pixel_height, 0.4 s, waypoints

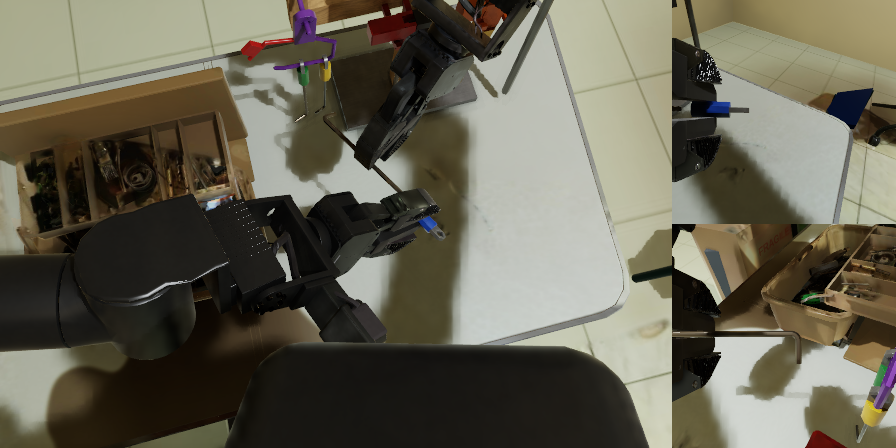R 46 599 233, -44 77 -47, 58 64 51, 6. L 99 595 149, 74 60 29, -44 77 -47, 15. Camera 780, 0 97 23, 100 0 0

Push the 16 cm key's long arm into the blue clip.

R373155181500500500494 L424216182501500500485
